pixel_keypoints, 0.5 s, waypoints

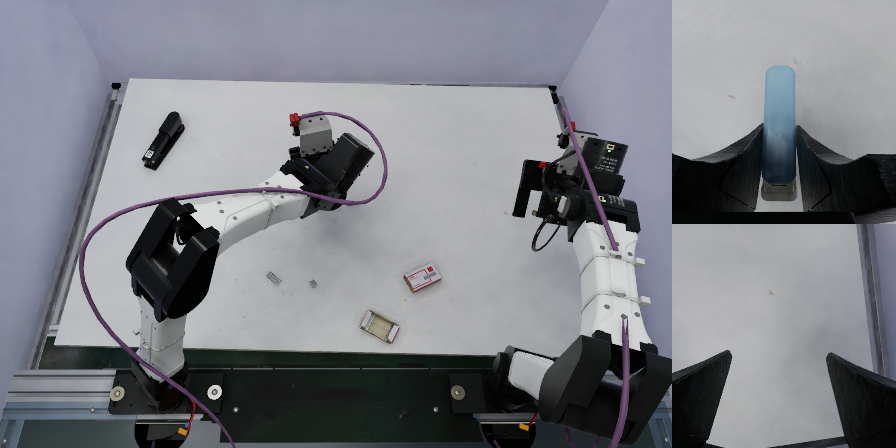R 388 -32 909, 12 -23 97, 98 17 -8, 94. L -50 -99 999, -23 -43 87, 96 -22 14, 28. Camera 948, 1 -49 -87

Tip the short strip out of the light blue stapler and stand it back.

R729496501677467501739482500 L469414547470359518460360524
